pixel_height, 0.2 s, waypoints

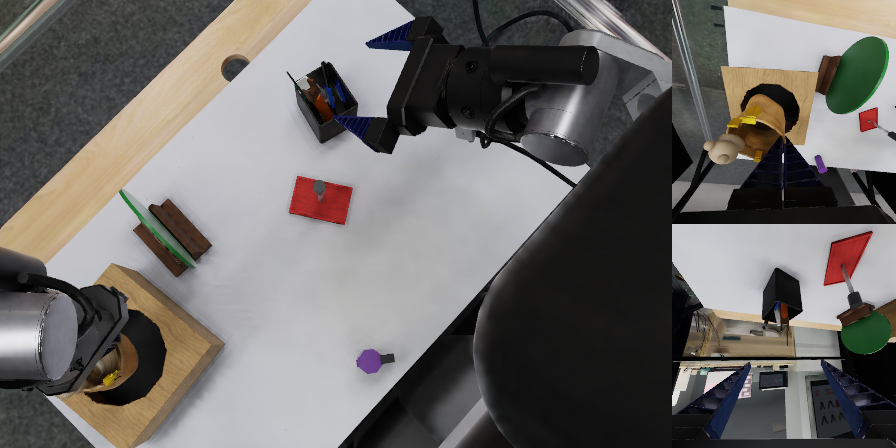R 27 801 312, -68 68 28, -39 0 -92, 103. L -263 800 -7, -1 100 0, 55 0 83, 5. Camera 995, 0 99 16, 100 0 0

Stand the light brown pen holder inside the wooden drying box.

R358082194500499499501 L122341155500500500495
